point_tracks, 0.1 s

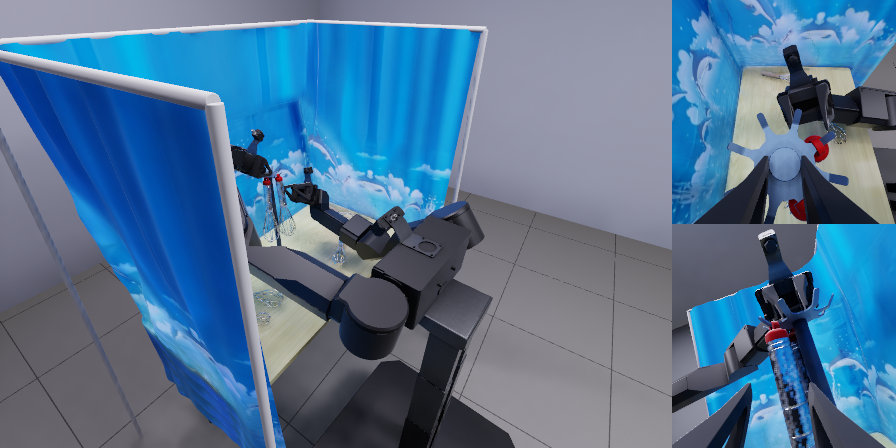R -160 -126 1155, -54 -14 -83, -84 0 55, 43. L -230 -174 1080, 46 15 87, 81 33 -49, 25. Base. Camera 871, 0 -83 -56
0: (311.2, 195.7, 1.254)
1: (297.5, 187.8, 1.138)
2: (284.0, 188.9, 1.172)
10: (240.4, 159.5, 0.975)
11: (271.3, 173.1, 1.069)
12: (261.7, 169.7, 1.091)
base: (0.000, 0.000, 0.000)

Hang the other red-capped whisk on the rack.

0: (316.0, 196.8, 1.273)
1: (298.4, 191.3, 1.162)
2: (286.9, 193.0, 1.204)
10: (240.7, 160.2, 0.973)
11: (271.2, 173.7, 1.068)
12: (262.4, 170.5, 1.088)
